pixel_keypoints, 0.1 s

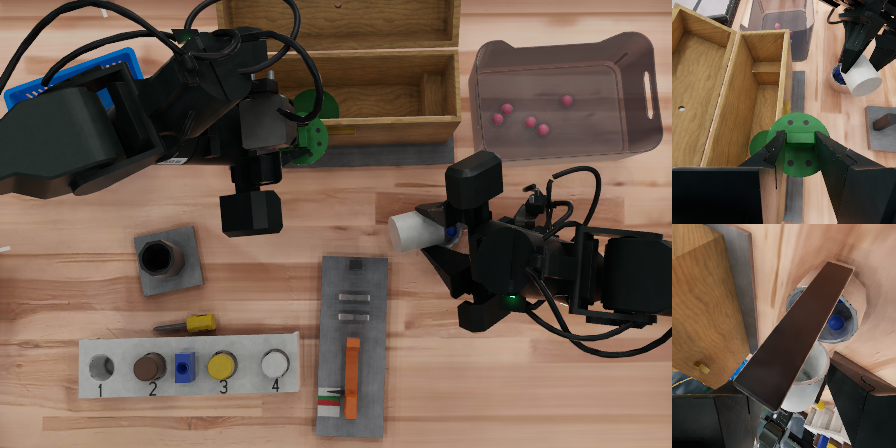R 100 6 802, -65 -23 73, 15 90 42, 42. L -39 -86 727, 67 -5 74, 9 100 -1, 22. Camera 858, 0 -11 -99

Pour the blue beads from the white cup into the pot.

R662558485585499511588521490 L365365500462387500461356499
